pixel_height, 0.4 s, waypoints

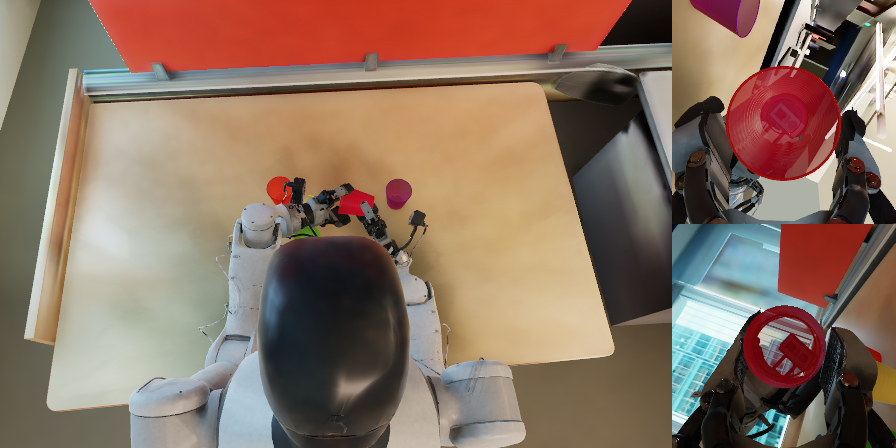R 75 1134 490, -46 -27 85, 7 94 33, 60. L 33 1133 500, 87 28 41, 9 -91 42, 80. Camera 1323, 0 93 36, 100 0 0

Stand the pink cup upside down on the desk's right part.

R364206189500500500491 L348202190500500500492
